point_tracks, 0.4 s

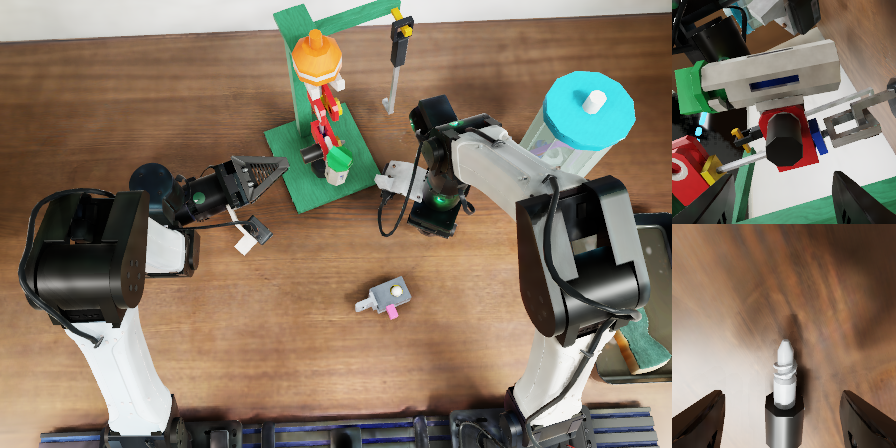R 160 -12 920, 2 36 93, 37 -87 33, 57. L -84 -87 835, 91 -39 12, -13 0 99, 49. Camera 890, -1 -36 -93
0: (445.2, 185.9, 0.808)
1: (425.5, 237.0, 0.908)
2: (440.3, 196.6, 0.933)
10: (204.1, 196.6, 0.820)
11: (279.1, 168.5, 0.869)
12: (280.4, 163.5, 0.800)

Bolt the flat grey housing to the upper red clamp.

0: (443.4, 189.5, 0.822)
1: (423.2, 238.6, 0.922)
2: (438.1, 199.4, 0.947)
10: (204.1, 196.5, 0.821)
11: (279.1, 168.4, 0.870)
12: (280.4, 163.4, 0.800)
